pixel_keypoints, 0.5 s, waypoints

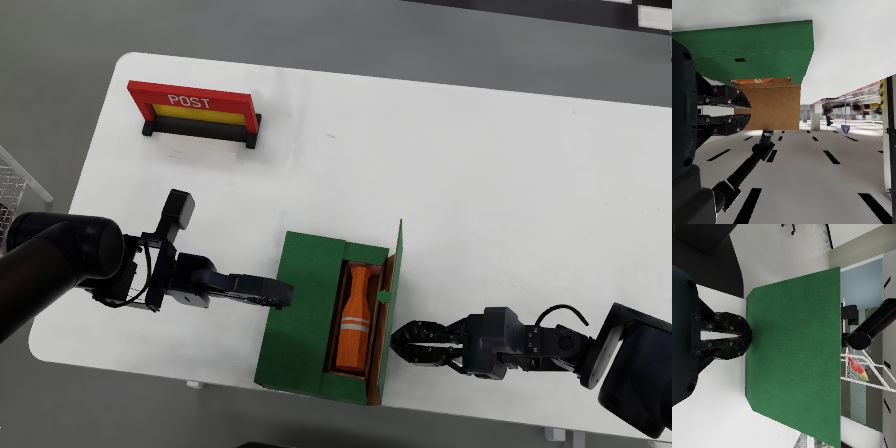R 99 181 875, -86 6 51, 16 -92 37, 0. L -74 99 805, 99 16 -5, 1 -37 -93, 10. Camera 926, 0 -37 -93

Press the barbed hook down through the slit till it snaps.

R641667496566674506567654506 L340585522422610557419615550
